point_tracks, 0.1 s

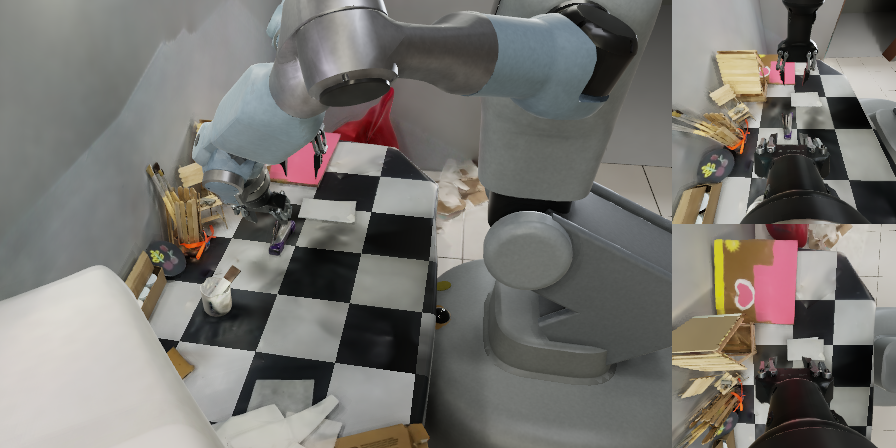R -70 -102 1380, -1 81 59, 98 11 -14, 59. L -119 -5 1245, 10 33 94, 98 10 -14, 52. Camera 817, 0 -81 -59
0: (299.6, 119.7, 1.310)
1: (282.0, 171.4, 1.386)
2: (320.4, 175.3, 1.375)
10: (256.2, 196.6, 1.132)
11: (289.3, 223.3, 1.240)
12: (250.9, 219.2, 1.250)

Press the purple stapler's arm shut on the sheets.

0: (300.6, 119.9, 1.310)
1: (282.9, 171.5, 1.386)
2: (321.8, 175.3, 1.375)
10: (256.2, 196.6, 1.132)
11: (289.4, 223.3, 1.240)
12: (250.9, 219.2, 1.250)
